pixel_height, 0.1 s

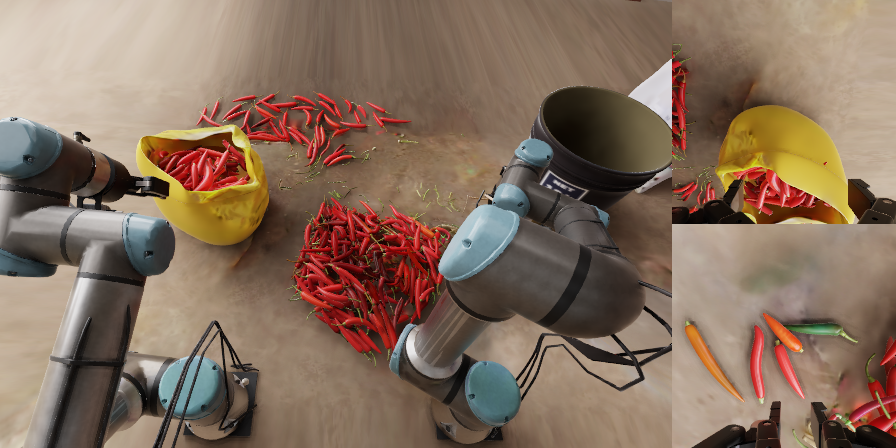R 463 910 617, -1 100 1, -97 -1 -24, 28. L -374 609 484, 0 88 48, -100 0 1, 87. Camera 1031, 2 83 56, 100 -3 0

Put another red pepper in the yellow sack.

R501235098500499499501 L142193422500500500501
